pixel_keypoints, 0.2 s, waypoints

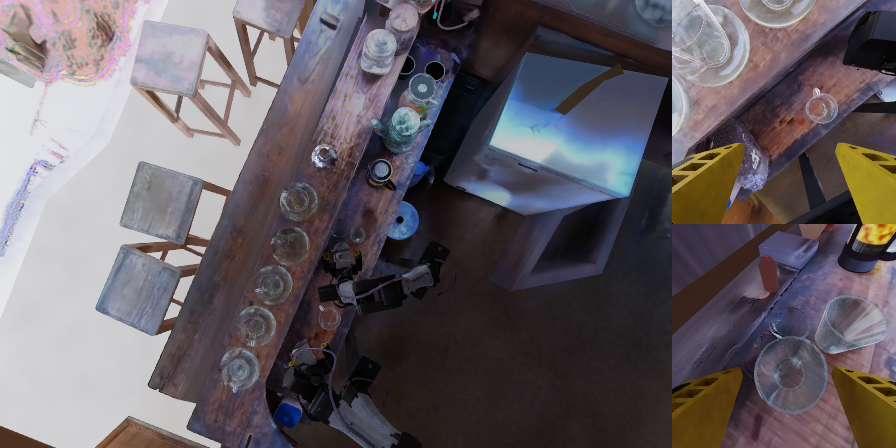R 19 111 1528, -11 -72 69, 99 -14 1, 91. L -86 430 1327, -18 -32 93, 88 -47 1, 93. Camera 1590, 0 -6 -100

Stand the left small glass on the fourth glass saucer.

R510580505494544504517538504 L479730500490681500458707500
